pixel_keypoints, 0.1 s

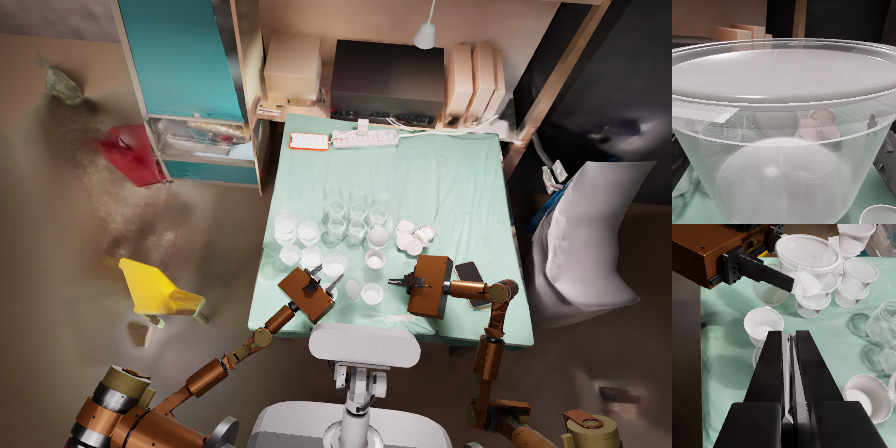R 158 160 1222, -81 -1 59, 25 -91 32, 0. L -11 140 1342, 71 -63 30, 70 60 -38, 58. Camera 1441, 2 -43 -90

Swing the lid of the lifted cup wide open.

R597594501555593501557583501 L492617501530589502514566500
